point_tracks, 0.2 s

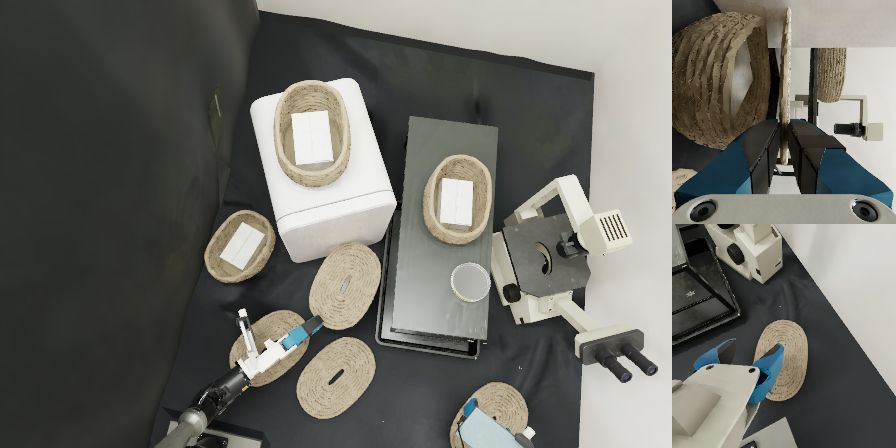R 363 465 1028, 45 -23 86, 77 59 -25, 73. L -42 240 1075, 77 -56 31, 11 -36 -93, 6. Camera 1232, 0 -28 -96
0: (480.9, 455.2, 0.924)
1: (472.5, 406.7, 1.039)
2: (506.3, 434.4, 1.016)
10: (279.4, 352.4, 1.038)
11: (319.3, 320.2, 1.063)
12: (318.5, 321.8, 1.087)

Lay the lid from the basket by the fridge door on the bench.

0: (481.0, 455.2, 0.924)
1: (472.7, 406.8, 1.039)
2: (506.1, 434.2, 1.017)
10: (279.3, 352.4, 1.027)
11: (319.6, 320.3, 1.050)
12: (319.3, 321.3, 1.069)
